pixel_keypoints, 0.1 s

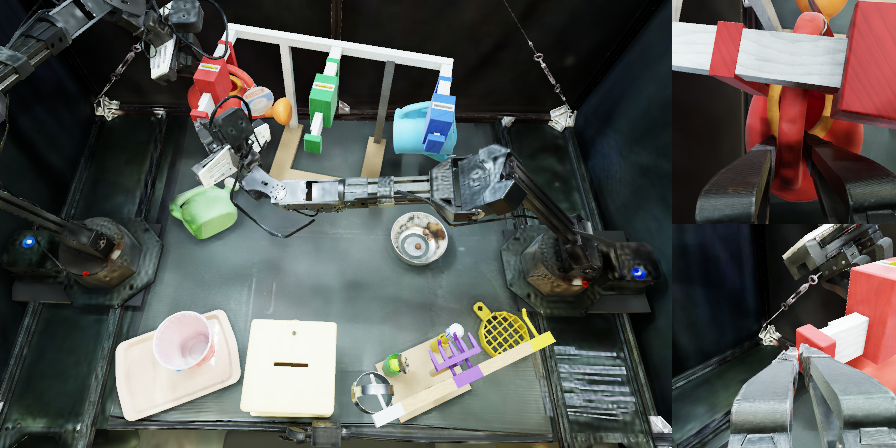R -247 -180 745, -73 -62 29, 69 -63 36, 0. L -266 -312 837, 55 23 80, 2 96 -29, 15. Camera 840, 2 -45 -89

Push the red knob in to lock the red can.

R404427498356376497364366497 L318220500370279502371267497
